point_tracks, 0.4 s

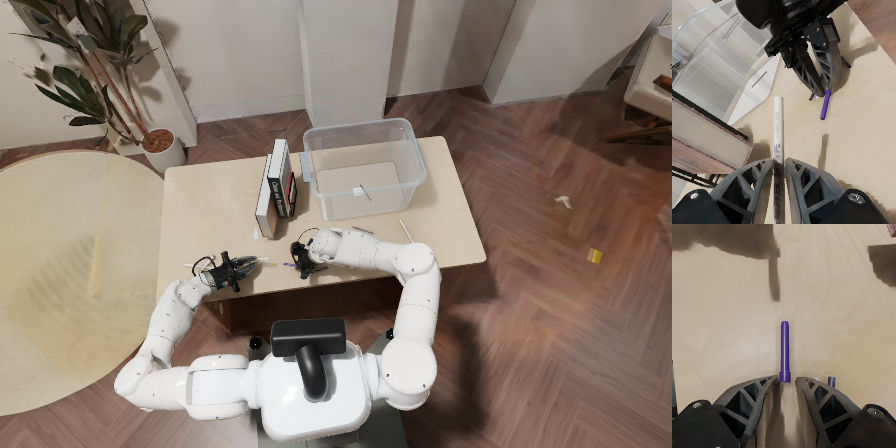R -140 148 1452, -49 33 81, 19 -86 47, 20. L -291 129 1404, 75 -35 57, 21 93 29, 8. Camera 1360, 0 -47 -88
0: (311.9, 256.4, 1.355)
1: (296.0, 270.2, 1.442)
2: (298.6, 260.2, 1.461)
10: (221.5, 275.4, 1.336)
11: (253.9, 264.6, 1.408)
12: (251.7, 257.4, 1.400)

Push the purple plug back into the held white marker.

0: (311.6, 256.7, 1.355)
1: (296.3, 267.8, 1.447)
2: (297.6, 262.7, 1.457)
10: (221.6, 275.4, 1.336)
11: (253.6, 263.6, 1.407)
12: (252.0, 258.4, 1.402)
